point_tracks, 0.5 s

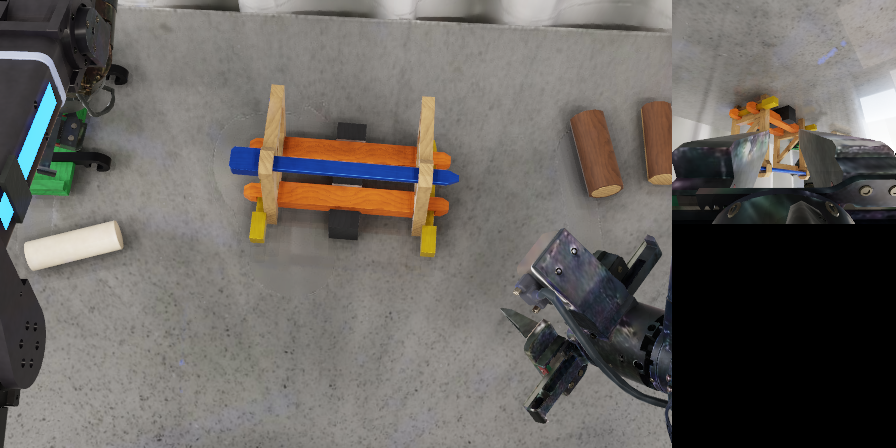R 160 67 733, -56 -19 80, -64 72 -27, 29. L -288 -124 894, -39 10 91, -17 97 -18, 36. Camera 834, 0 -35 -94
0: (643.7, 345.5, 0.637)
1: (540.3, 281.2, 0.740)
2: (507.0, 324.3, 0.727)
10: (70.9, 74.3, 0.784)
11: (51.8, 129.9, 0.889)
12: (64.0, 78.8, 0.899)

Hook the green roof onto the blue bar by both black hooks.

0: (643.9, 345.0, 0.637)
1: (540.8, 280.6, 0.740)
2: (506.7, 324.7, 0.726)
10: (69.8, 76.6, 0.789)
11: (51.3, 131.3, 0.893)
12: (63.6, 80.8, 0.903)
